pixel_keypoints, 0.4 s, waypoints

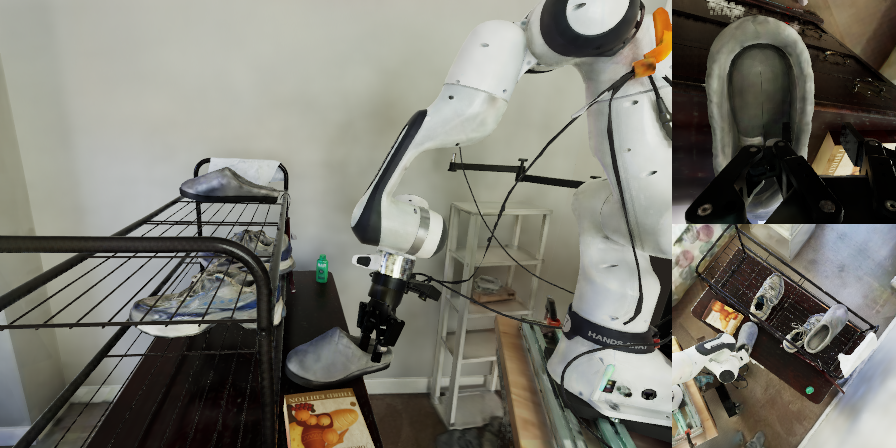R 72 276 700, -28 96 -7, 44 6 -90, 49. Camera 510, 5 -96 -27

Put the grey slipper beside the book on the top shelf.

R544616507522687504537706513
